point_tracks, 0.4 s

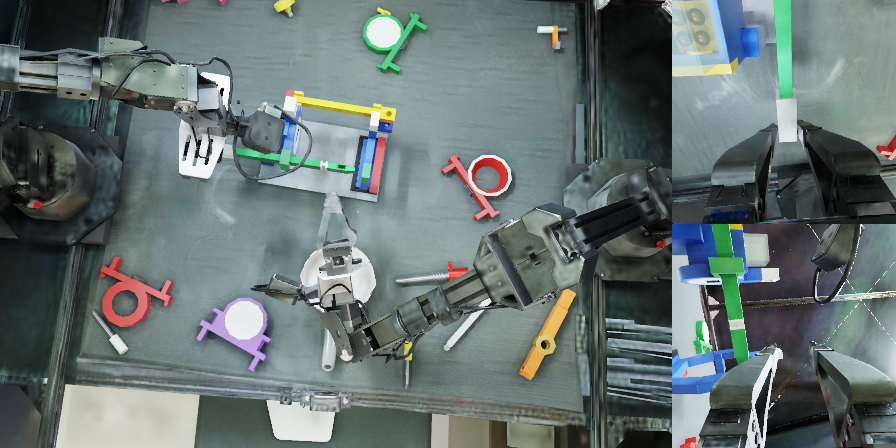R -6 -34 901, -18 -98 -4, -2 5 -100, 28. L -191 -118 964, -2 22 98, -16 96 -22, 16. Camera 1031, 0 -23 -97
0: (346.5, 281.6, 0.906)
1: (332.1, 200.0, 0.925)
2: (331.4, 200.2, 0.878)
10: (196.8, 117.4, 0.847)
11: (210.0, 158.3, 0.960)
12: (214.8, 136.5, 0.968)

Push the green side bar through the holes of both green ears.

0: (346.4, 281.5, 0.906)
1: (332.2, 199.8, 0.925)
2: (331.4, 200.1, 0.877)
10: (198.0, 117.8, 0.844)
11: (213.3, 153.3, 0.960)
12: (216.0, 141.1, 0.964)
